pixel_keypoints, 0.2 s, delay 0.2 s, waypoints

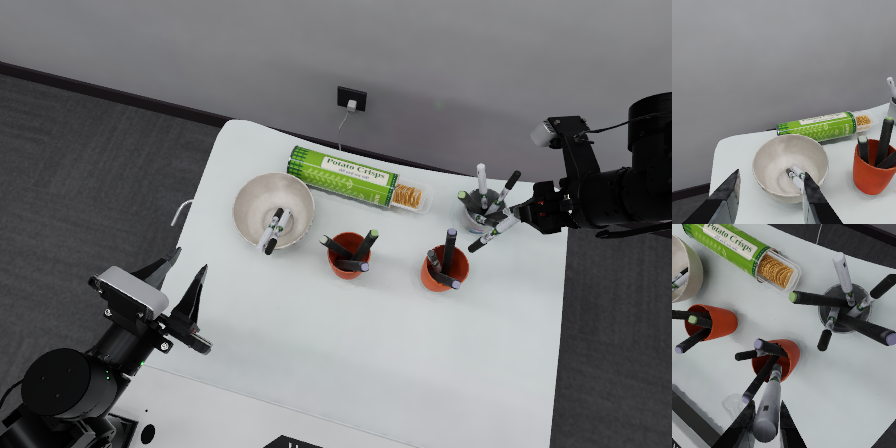R 248 -15 566, -39 9 92, 91 -12 40, 15. L -192 53 560, 47 -78 42, 87 48 -8, 39. Camera 780, 0 -33 -94

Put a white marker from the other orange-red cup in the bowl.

R678428366602438409616435396 L284695521369598526331560527
